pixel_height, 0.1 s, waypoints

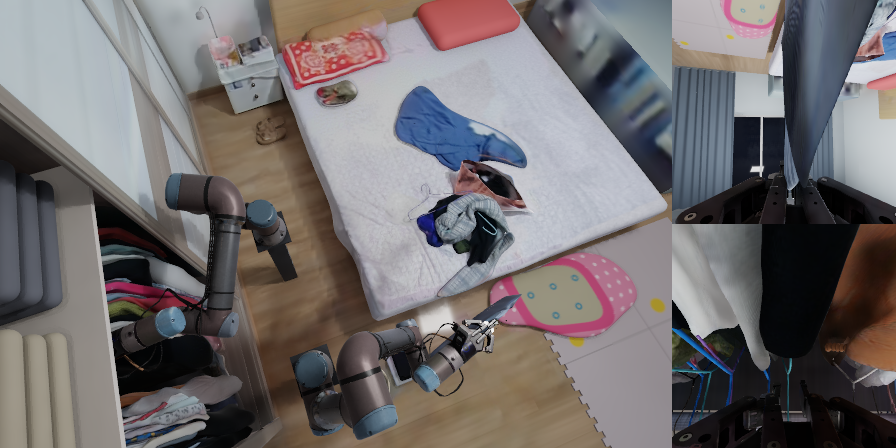R -730 1089 32, -92 12 -36, 36 0 -93, 24. L 526 1280 164, 82 7 57, -58 0 82, 5. Camera 1977, 0 93 38, 100 0 0

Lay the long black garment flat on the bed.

R060367888501499499501 L493323698500499500495
